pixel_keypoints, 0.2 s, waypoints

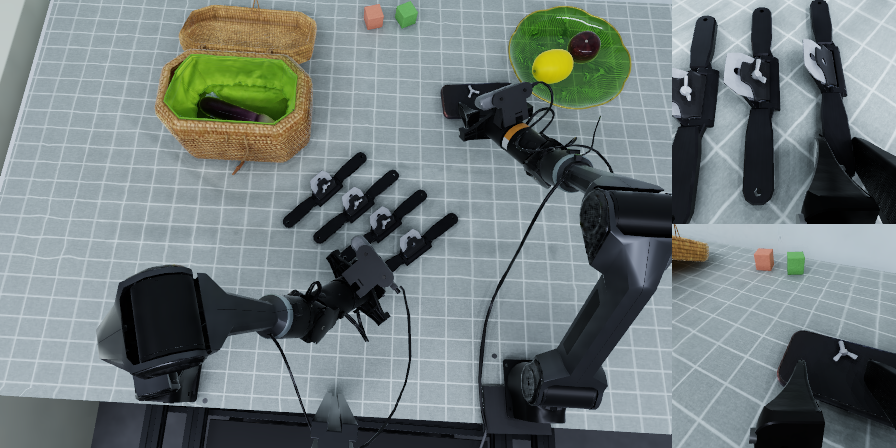R 274 -235 949, -34 -63 70, 92 -36 12, 52. L 76 93 874, 54 -18 82, 61 76 -24, 24. Camera 878, 0 -30 -95

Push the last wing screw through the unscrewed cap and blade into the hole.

R678357504626320502657303501 L507606500545583503538569497
